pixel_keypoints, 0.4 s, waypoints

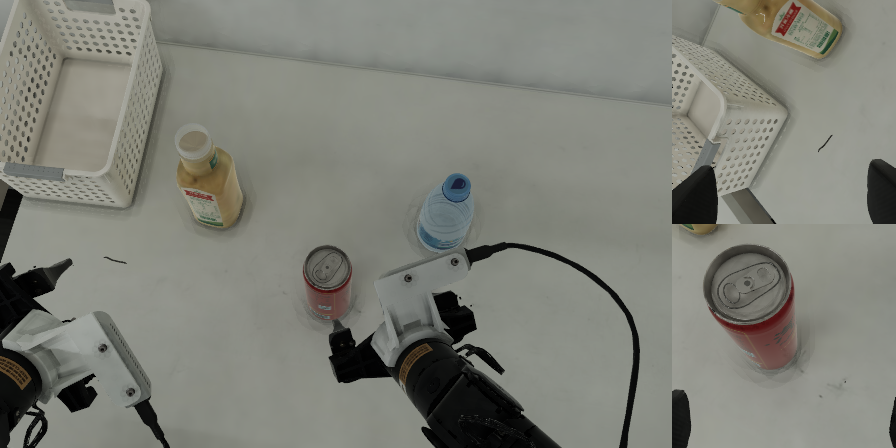R 46 100 758, -26 -24 94, 94 -29 18, 83. L -248 73 694, 12 -41 90, 39 86 33, 62. Camera 931, 0 -36 -93

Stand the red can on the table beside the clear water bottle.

R536680513465643519551594510 L172682465256642473227531479
